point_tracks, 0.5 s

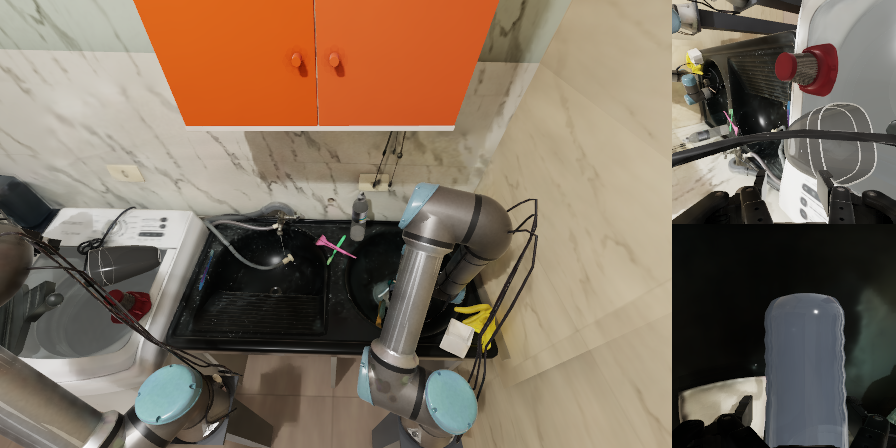R 294 351 1182, 4 82 57, -97 17 -17, 82. L -844 70 827, 73 23 64, -66 48 58, 50. Camera 971, 2 -67 -75
0: (407.4, 286.3, 1.114)
1: (415.4, 303.1, 1.191)
2: (393.4, 308.3, 1.173)
10: (-5.6, 239.5, 0.750)
11: (54.7, 252.0, 0.848)
12: (56.2, 242.1, 0.807)

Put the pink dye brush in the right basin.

0: (405.6, 276.5, 1.063)
1: (409.5, 294.6, 1.141)
2: (395.5, 298.9, 1.126)
